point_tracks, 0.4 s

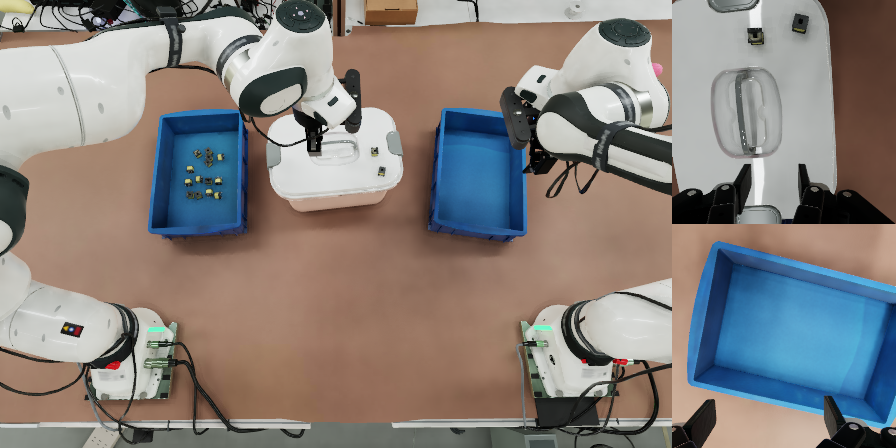R 418 -157 909, 1 34 94, -12 -93 34, 90. L -44 -180 895, 2 33 95, 2 95 -33, 44. Camera 1040, -1 -35 -94
0: (546.4, 124.0, 0.796)
1: (527.5, 176.1, 0.890)
2: (514.3, 133.7, 0.927)
10: (312.3, 111.5, 0.782)
11: (316.4, 156.0, 0.885)
12: (316.3, 130.8, 0.906)

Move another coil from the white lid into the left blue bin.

0: (546.3, 124.1, 0.796)
1: (527.4, 176.2, 0.890)
2: (514.2, 133.8, 0.927)
10: (375.7, 101.7, 0.812)
11: (372.3, 146.9, 0.913)
12: (370.1, 123.1, 0.936)
